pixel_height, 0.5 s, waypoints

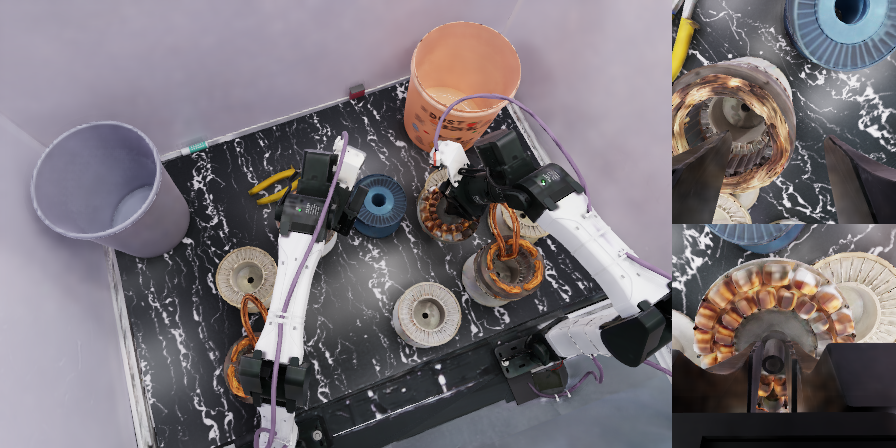R 243 855 320, -51 83 24, 50 5 86, 16. L -9 849 306, 24 85 47, 89 0 -46, 73. Camera 1045, 0 95 31, 100 0 0

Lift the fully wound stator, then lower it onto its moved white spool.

R439233189505501500484 L326214207500505499501
